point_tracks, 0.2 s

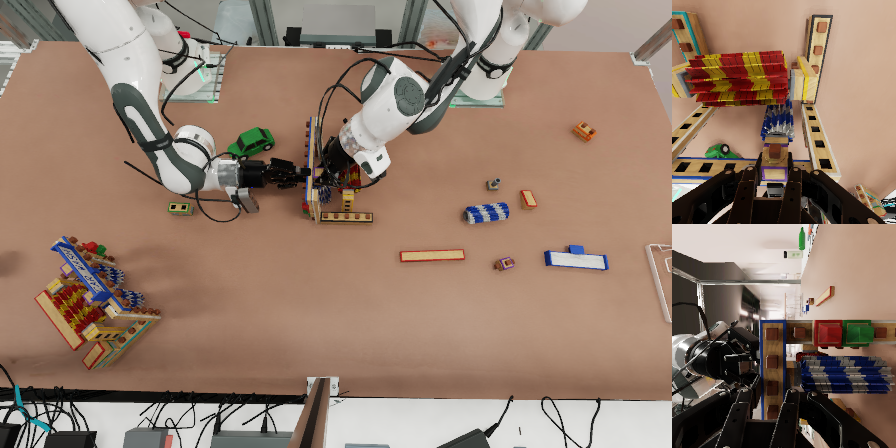R -78 -132 847, 100 1 0, 0 32 95, 32. L -42 -132 843, -48 27 84, -2 95 -31, 32. Camera 935, 0 -32 -95
0: (262.5, 174.5, 0.848)
1: (306.2, 170.4, 0.822)
2: (307.9, 179.4, 0.872)
10: (342.4, 154.3, 0.743)
11: (319.8, 183.5, 0.835)
12: (320.4, 166.0, 0.851)

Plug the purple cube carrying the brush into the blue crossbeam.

0: (262.5, 174.5, 0.848)
1: (305.8, 168.4, 0.812)
2: (308.2, 181.2, 0.882)
10: (342.4, 154.3, 0.743)
11: (319.7, 187.2, 0.832)
12: (320.5, 162.4, 0.855)
